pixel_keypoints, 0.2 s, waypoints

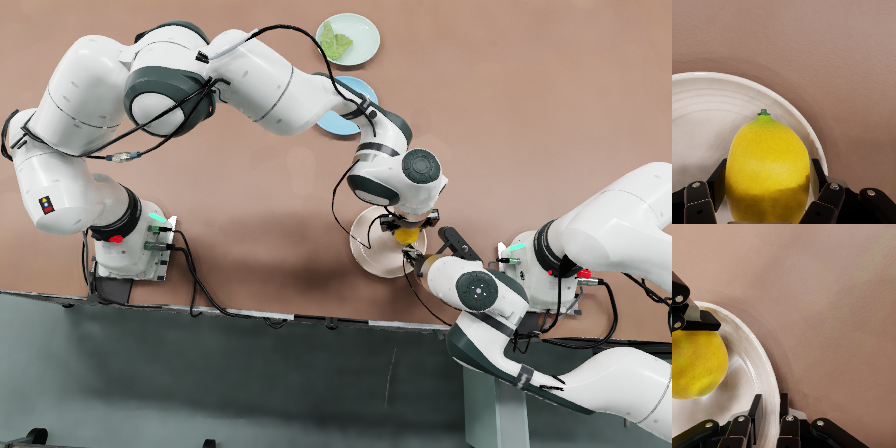R 200 100 1026, -11 -4 99, 67 73 10, 19. L 183 15 1040, 9 32 94, 99 -9 -6, 68. Camera 1026, 1 -31 -95

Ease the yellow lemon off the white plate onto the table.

R593570501575556502580564500 L574482497585505498554509498
